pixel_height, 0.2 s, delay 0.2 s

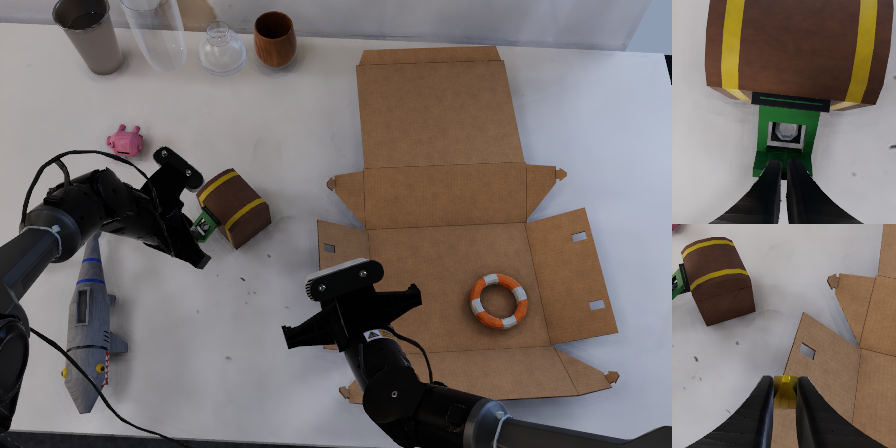R 12 715 267, -28 58 77, 94 1 33, 11. L -200 794 373, 26 93 26, 74 -1 -67, 4. Camera 857, 2 90 44, 100 -2 0

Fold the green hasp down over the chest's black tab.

R336283143500500500489 L193240037510504489499
